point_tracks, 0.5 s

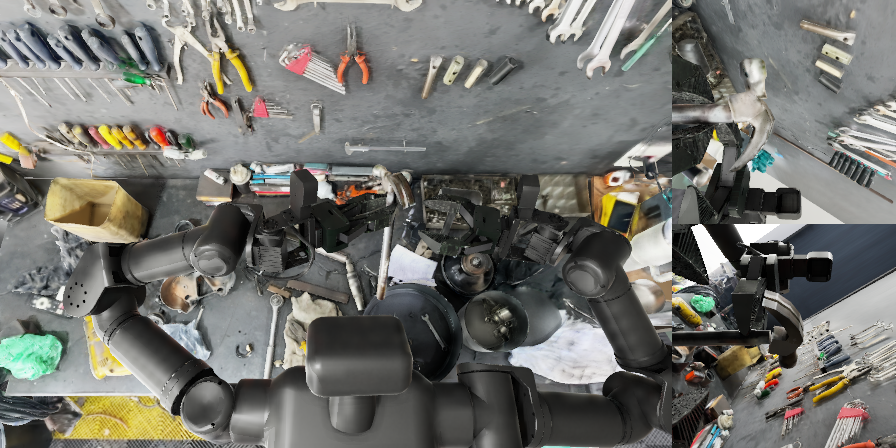R 149 -15 826, -97 -18 17, 24 -62 74, 95. L 106 -39 819, 86 -31 41, 52 55 -65, 21. Camera 1273, -1 -34 -94
0: (473.5, 227.5, 0.806)
1: (408.0, 235.0, 0.783)
2: (414.3, 199.7, 0.869)
10: (338.1, 223.5, 0.770)
11: (396.7, 209.9, 0.806)
12: (384.2, 199.0, 0.833)

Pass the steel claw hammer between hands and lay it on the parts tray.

0: (469.4, 226.3, 0.808)
1: (405.2, 227.0, 0.800)
2: (409.5, 204.3, 0.856)
10: (338.1, 223.6, 0.770)
11: (393.4, 207.1, 0.813)
12: (387.3, 201.8, 0.826)
